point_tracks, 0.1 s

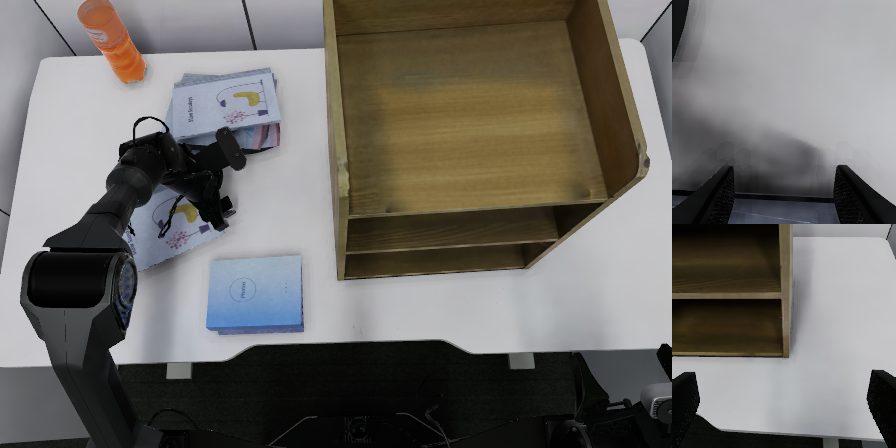R 341 162 676, -9 -65 76, 100 -9 4, 99. L -201 -47 996, 24 22 95, 47 83 -31, 56. Camera 957, -2 -32 -95
0: (677.8, 457.9, 0.586)
1: (574.1, 365.6, 0.674)
2: (672.3, 355.9, 0.679)
10: (187.0, 176.8, 0.882)
11: (229.6, 215.1, 0.984)
12: (211.8, 179.6, 1.008)

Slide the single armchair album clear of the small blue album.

10: (181.4, 183.5, 0.896)
11: (224.0, 219.7, 0.998)
12: (206.0, 185.0, 1.021)
